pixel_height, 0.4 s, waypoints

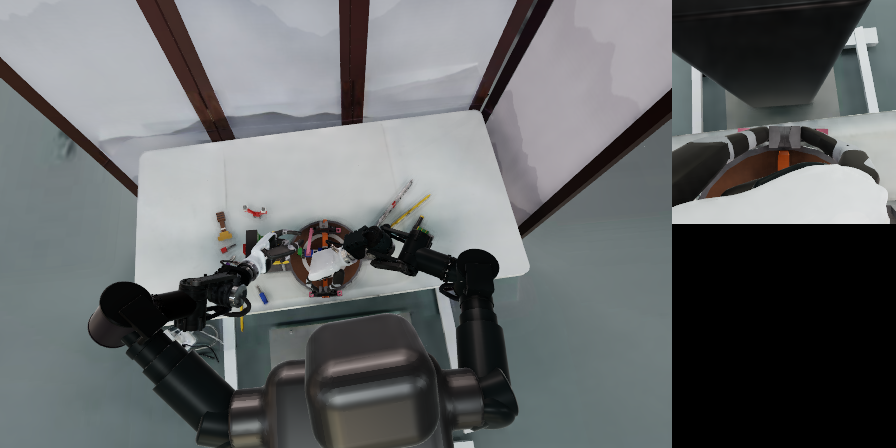R -52 1145 244, 6 85 -52, -100 5 -3, 22, tips -30 132 183, -35 170 191, -34 130 137, -57 133 135, -75 133 133. L -108 1019 354, 92 -6 38, -29 52 80, 26, tips 47 129 182, 54 170 190, 48 129 136, 70 130 131, 89 132 128. Camera 1244, -1 93 36, 100 2 0

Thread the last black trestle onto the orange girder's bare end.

R324289099501501503478t500499500i500500500 L300237226500500500501t499502499i500500500r500500500
